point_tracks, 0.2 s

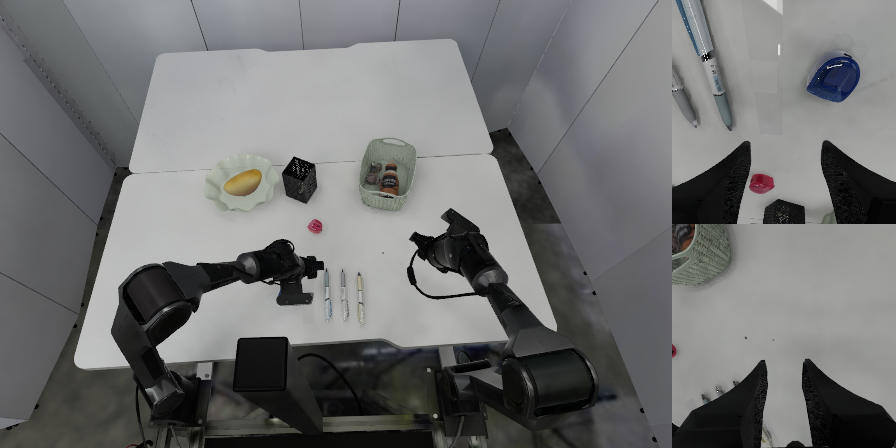R 222 73 903, -5 13 99, 82 57 -3, 26. L -96 121 979, 5 22 97, -100 8 4, 57. Camera 963, -1 -52 -86
0: (447.7, 252.5, 0.784)
1: (422.3, 249.6, 0.903)
2: (438.6, 260.9, 0.902)
10: (290.1, 266.3, 0.862)
11: (283.2, 272.6, 0.981)
12: (313.2, 270.3, 0.978)

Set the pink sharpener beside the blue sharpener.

0: (447.7, 252.5, 0.784)
1: (422.2, 249.6, 0.903)
2: (438.7, 261.1, 0.902)
10: (296.3, 249.4, 0.876)
11: (288.2, 262.3, 0.991)
12: (317.1, 253.7, 0.994)
